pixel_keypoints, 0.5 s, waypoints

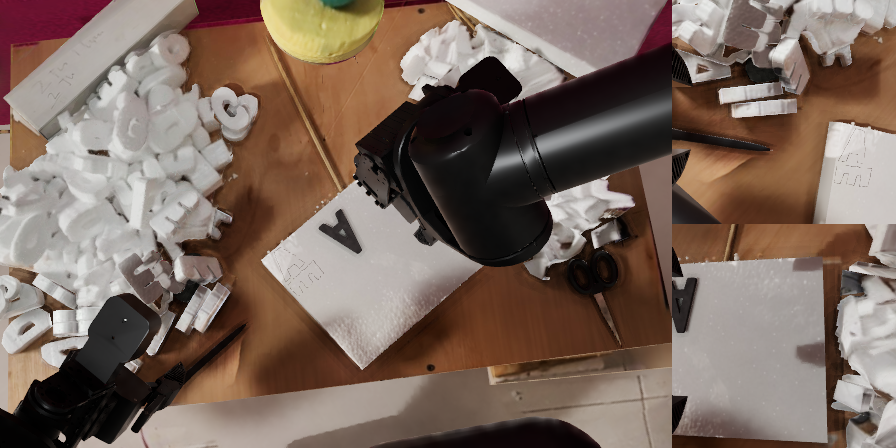R 71 -21 939, 0 23 97, 66 73 -17, 73. L -201 154 939, 26 -11 96, 79 60 -15, 40. Camera 1056, 0 -23 -97

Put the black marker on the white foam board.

R611402455567405461628502459 L291742528356738527323687526
